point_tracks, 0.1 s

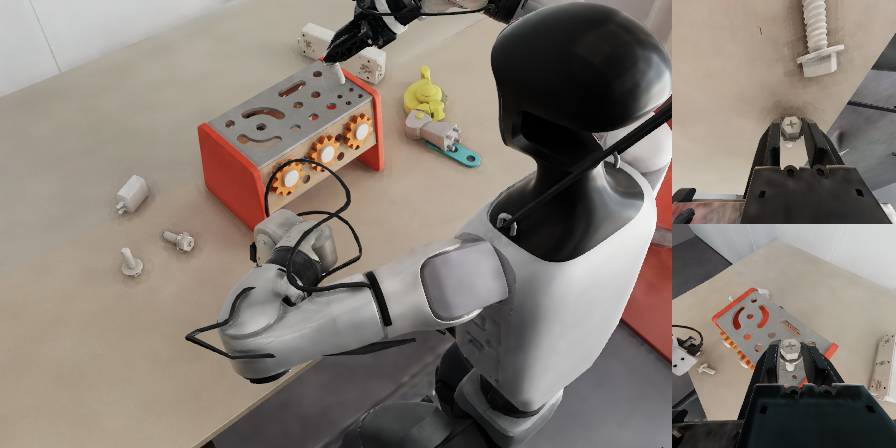R -6 -248 912, -78 39 49, 6 -73 69, 23. L -81 142 862, -8 71 70, 75 51 -43, 23. Camera 780, 0 -62 -78
0: (401.2, 5.0, 0.853)
1: (331.2, 59.9, 0.897)
2: (333.2, 44.0, 0.926)
10: (277.4, 270.8, 0.777)
11: (287.6, 337.5, 0.853)
12: (265.4, 319.5, 0.871)

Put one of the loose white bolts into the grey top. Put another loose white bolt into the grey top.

0: (391.9, 5.8, 0.850)
1: (317.0, 50.4, 0.893)
2: (319.2, 41.6, 0.912)
10: (277.4, 270.8, 0.777)
11: (283.0, 333.8, 0.856)
12: (269.9, 323.1, 0.867)
